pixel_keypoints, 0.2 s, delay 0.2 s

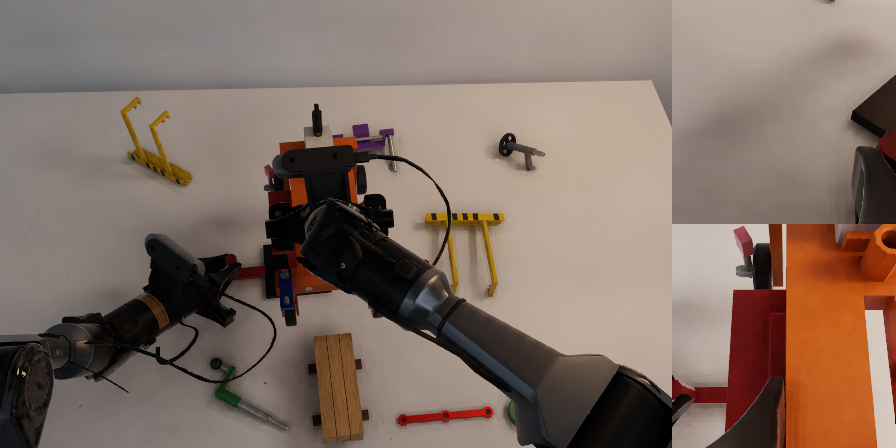R -12 -10 758, -7 -12 99, 99 -9 6, 83. L -155 61 876, 56 -38 73, 78 52 -33, 16. Camera 813, 0 -54 -84

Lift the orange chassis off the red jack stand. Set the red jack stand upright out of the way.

R496506500466491502515484498 L284632489359577491349565486
